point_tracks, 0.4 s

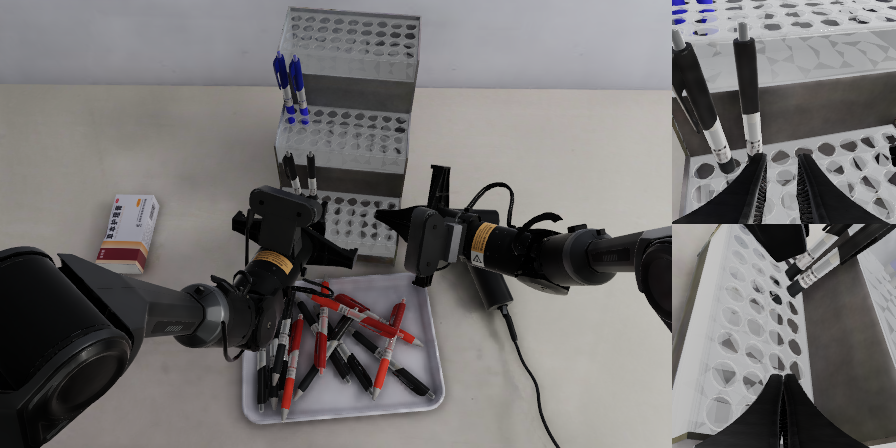R 72 -11 761, -77 -21 60, 13 -98 -18, 0. L -30 -21 734, 33 -56 76, 94 30 -18, 17. Camera 718, -2 -52 -85
0: (465.2, 235.1, 0.690)
1: (386.1, 222.9, 0.763)
2: (388.2, 209.0, 0.760)
10: (277.8, 263.2, 0.643)
11: (326.5, 212.8, 0.731)
12: (301.5, 204.9, 0.737)

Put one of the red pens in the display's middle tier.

0: (471.8, 227.7, 0.673)
1: (390.2, 215.8, 0.746)
2: (392.3, 201.5, 0.743)
10: (303.0, 265.9, 0.622)
11: (360.6, 232.0, 0.713)
12: (338.1, 218.2, 0.722)
